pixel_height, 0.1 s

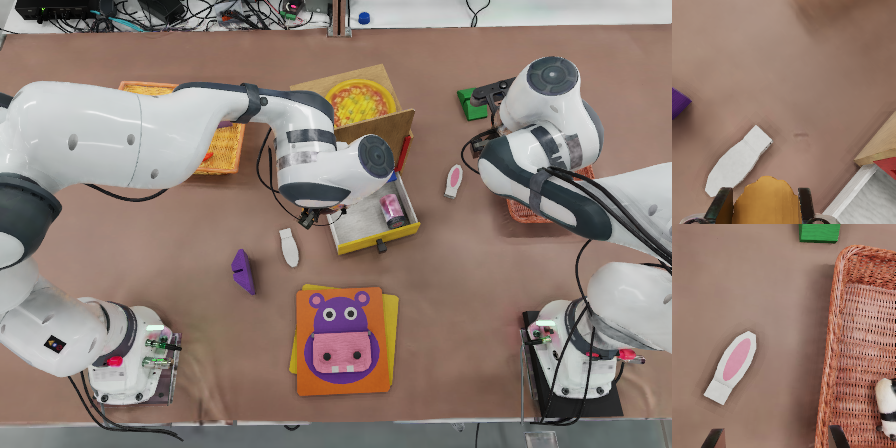R 364 807 485, 15 96 21, 96 -20 20, 61. L -67 849 356, -38 92 14, 51 8 85, 39. Camera 1034, -1 94 35, 100 1 0

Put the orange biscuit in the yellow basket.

R487149240510502491501 L285205213504500499461
